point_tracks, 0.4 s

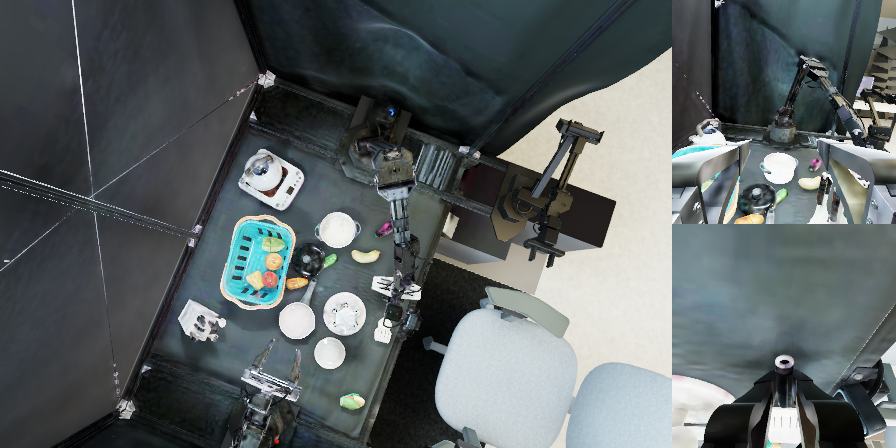R 176 246 1440, -10 53 84, 97 24 -3, 11. L -133 321 1142, 34 -94 6, 93 33 -15, 61. Camera 1478, 0 -12 -99
0: (398.3, 284.3, 1.339)
1: (385.6, 298.6, 1.440)
2: (394.9, 300.9, 1.439)
10: (268.0, 393.4, 1.135)
11: (298.8, 354.5, 1.136)
12: (270.1, 342.8, 1.148)

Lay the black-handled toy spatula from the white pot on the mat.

0: (399.4, 282.8, 1.342)
1: (388.4, 297.5, 1.443)
2: (394.4, 298.9, 1.443)
